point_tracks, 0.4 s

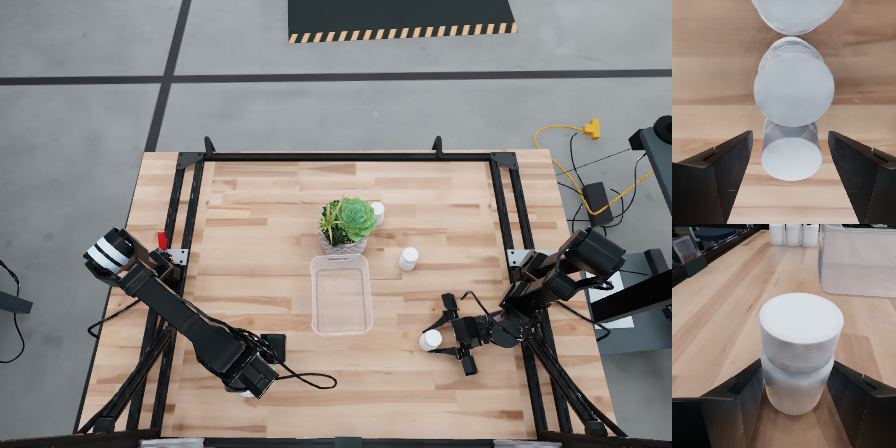R 226 281 994, -89 33 31, -19 -89 41, 42. L -200 281 955, 1 25 97, -100 -1 1, 54. Camera 1045, -1 -42 -91
0: (479.8, 328.5, 0.957)
1: (433.6, 354.2, 0.981)
2: (426.3, 328.4, 1.006)
10: (236.9, 348.2, 0.838)
11: (233.6, 345.8, 0.955)
12: (265.4, 346.1, 0.954)

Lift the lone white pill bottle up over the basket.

0: (480.6, 327.2, 0.947)
1: (433.3, 350.6, 0.975)
2: (427.4, 330.0, 0.994)
10: (234.8, 346.9, 0.822)
11: (231.7, 344.4, 0.939)
12: (264.4, 345.2, 0.937)
